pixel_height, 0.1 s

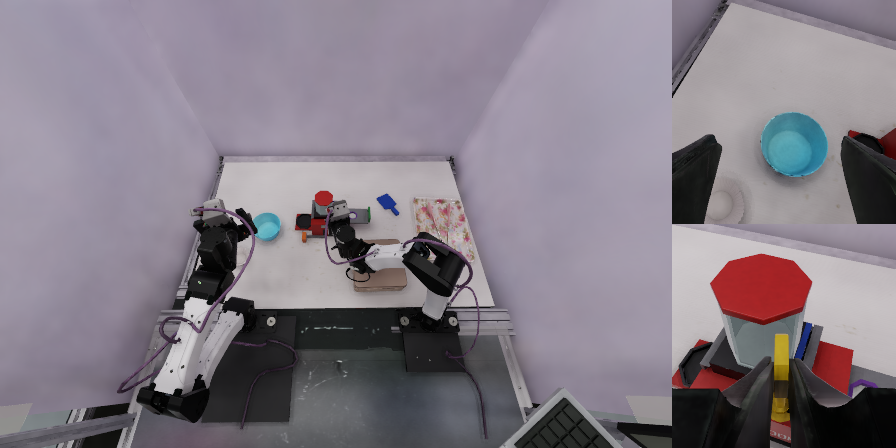R -9 787 514, -28 6 96, 96 -2 28, 8. L -306 677 418, -21 17 96, 96 -16 24, 86. Camera 945, 1 86 51, 100 -1 0

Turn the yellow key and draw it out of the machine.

R332213159500472501492 L234219269
